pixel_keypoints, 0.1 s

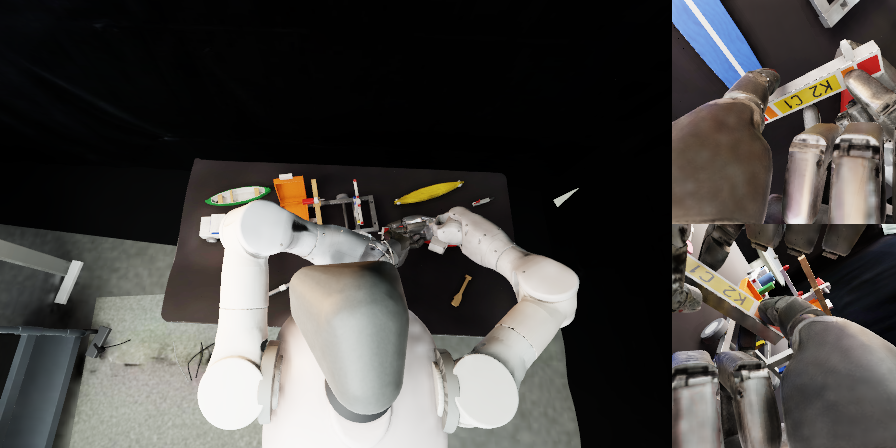R 154 30 1081, -93 31 -19, 18 -7 -98, 9, tips -39 -88 190, -36 -106 193, -20 -80 98, 0 -81 92, 18 -88 81. L 154 77 1078, -20 -20 96, 97 -19 16, 37, tips -44 74 192, -42 123 197, -16 79 100, 3 80 94, 21 85 83. Camera 1156, 0 -34 -94

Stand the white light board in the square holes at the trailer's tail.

R582497500547515496549514504 L565555492560534494540541492t500501500i500499500
